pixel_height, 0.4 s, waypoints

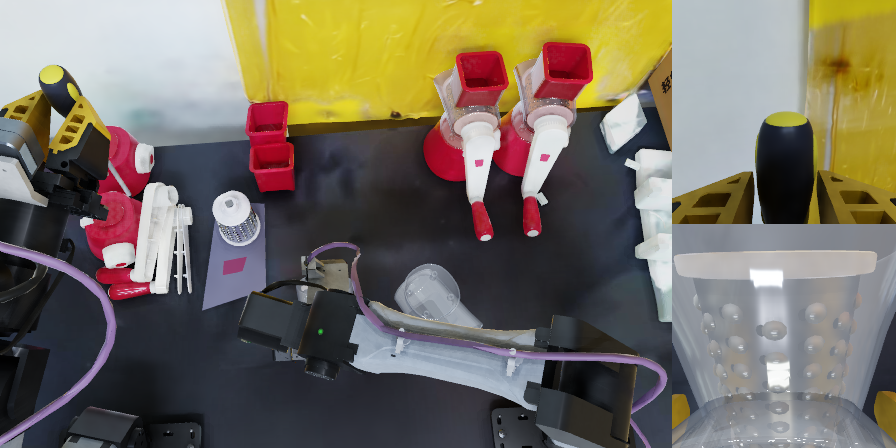R -12 876 134, -2 98 20, 100 1 5, 91. L -237 479 268, 19 -14 97, 98 0 -19, 27. Camera 969, 0 95 32, 100 0 0

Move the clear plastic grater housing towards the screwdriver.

R328338215500478495501 L062107490500500500473
